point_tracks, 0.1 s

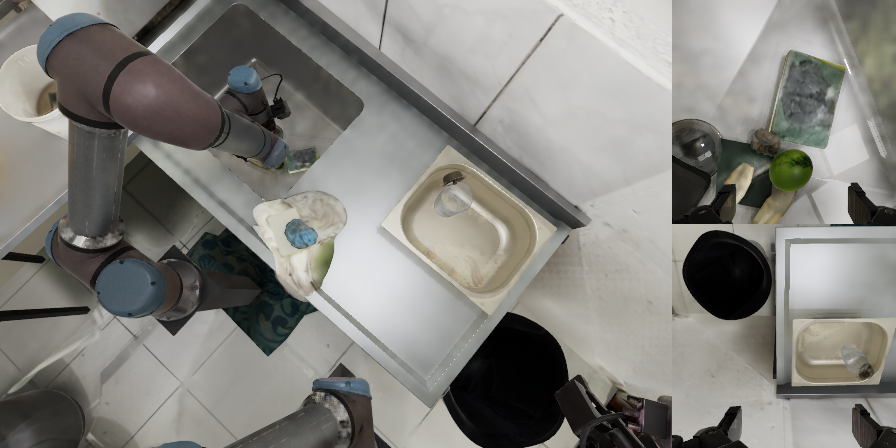R 313 212 453, 29 -19 94, -75 -65 10, 88. L -203 -235 1244, 8 40 91, 38 84 -40, 88. Camera 1893, 0 -17 -98
0: (655.6, 493.8, 0.341)
1: (645.0, 440.1, 0.448)
2: (568.5, 375.2, 0.459)
10: (262.8, 126.5, 1.135)
11: (277.7, 163.3, 1.223)
12: (267.1, 137.5, 1.266)

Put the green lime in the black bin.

0: (655.7, 493.9, 0.341)
1: (645.1, 440.1, 0.448)
2: (568.6, 375.3, 0.459)
10: (263.2, 127.0, 1.137)
11: (277.8, 163.3, 1.225)
12: (267.6, 138.3, 1.267)
